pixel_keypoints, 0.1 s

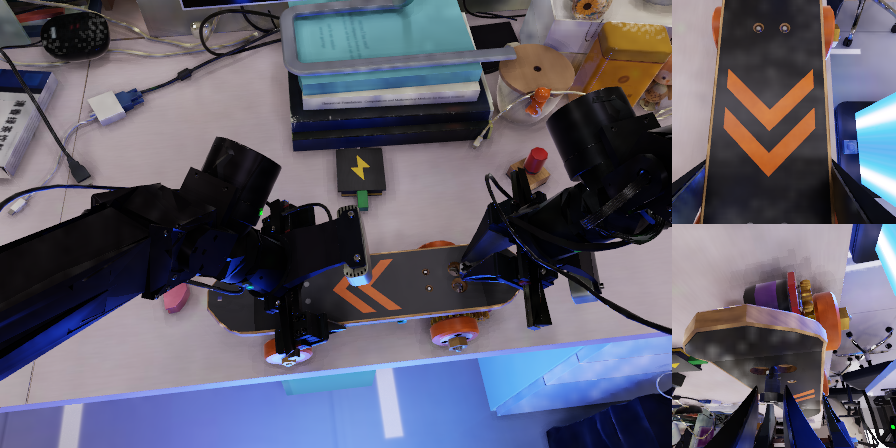R 144 46 555, -52 40 75, -7 86 -50, 16. L -6 74 574, 61 33 72, 11 86 -49, 80. Camera 605, 0 -49 -87

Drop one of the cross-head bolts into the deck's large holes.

R728487494628534489629559505 L416556503496639523490566487
